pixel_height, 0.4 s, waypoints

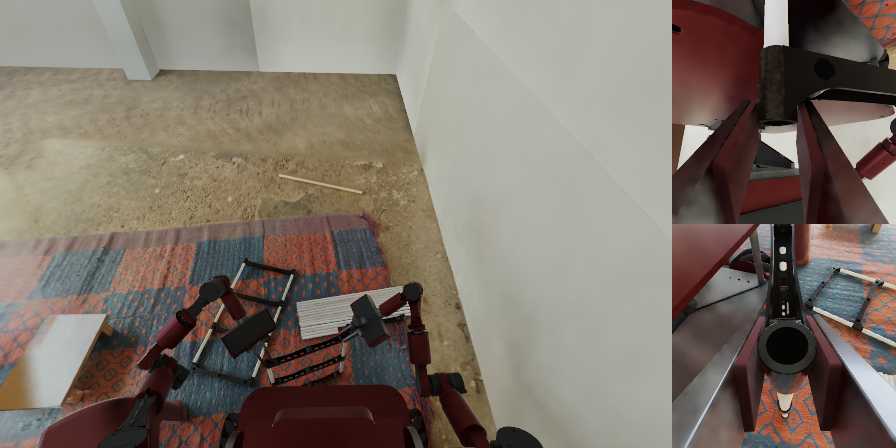R 61 1069 461, -77 57 -29, -35 1 94, 19. L -198 1037 365, 51 63 -59, 76 -1 65, 20. Camera 1460, 2 73 69, 100 -3 0

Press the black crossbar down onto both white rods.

R345336391501500499481 L266361421500501500480
